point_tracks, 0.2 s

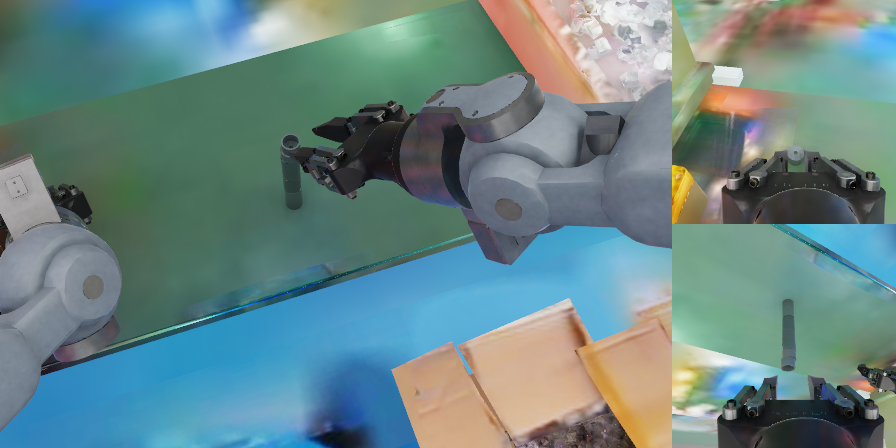R -25 -76 899, -55 -12 83, -67 66 -35, 32. L -322 -30 1031, -34 -26 90, 89 -41 22, 18. Camera 911, 0 -47 -88
0: (385.1, 150.1, 0.799)
1: (328.4, 125.5, 0.908)
2: (290.6, 160.4, 0.890)
10: (44.3, 225.3, 0.922)
11: (53.9, 189.3, 1.035)
12: (20.2, 203.5, 1.027)

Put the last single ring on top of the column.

0: (393.0, 147.2, 0.801)
1: (336.1, 122.6, 0.910)
2: (297.7, 158.0, 0.892)
10: (43.7, 222.3, 0.915)
11: (50.6, 187.8, 1.027)
12: (22.7, 199.6, 1.020)
